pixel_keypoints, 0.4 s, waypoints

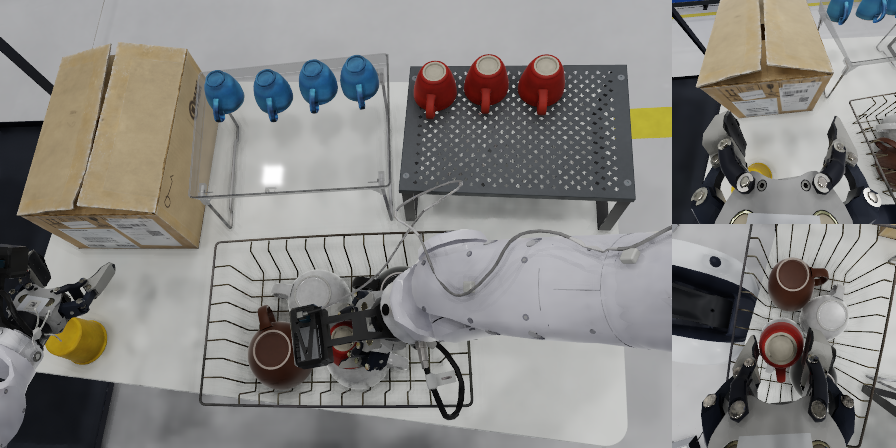R 10 158 762, -49 40 77, -14 -91 39, 56. L -377 54 824, 22 -69 69, 97 8 -23, 106. Camera 887, -18 -37 -91

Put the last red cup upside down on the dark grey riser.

R634550453568588485580533467 L195655500283561499206549501
